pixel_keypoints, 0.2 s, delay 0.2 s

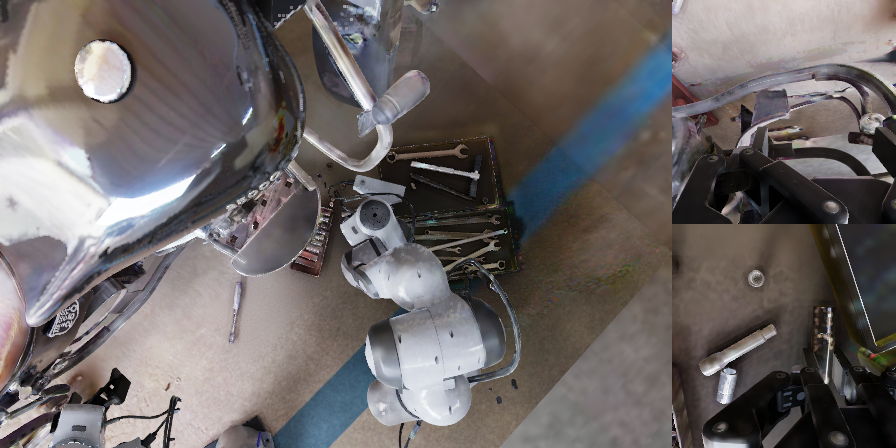R 112 -7 1417, 8 4 100, 96 26 -9, 19. L -488 326 998, -25 -32 91, -86 51 -6, 89. Camera 1399, 1 -10 -100

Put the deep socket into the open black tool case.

R549498446545499450552503451
